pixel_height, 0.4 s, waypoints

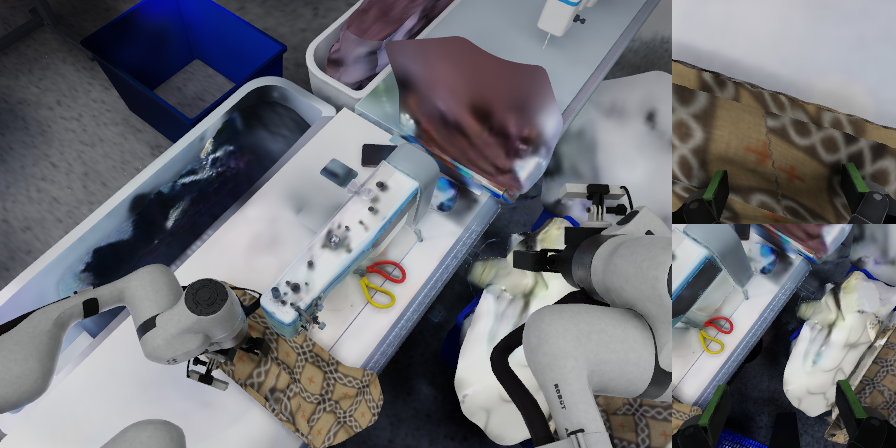R 346 752 363, -2 86 51, 100 2 0, 86. L -221 1138 323, -1 100 3, -96 -1 29, 86. Camera 1161, 0 87 49, 100 0 0

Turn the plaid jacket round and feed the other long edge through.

L261372014496494499500
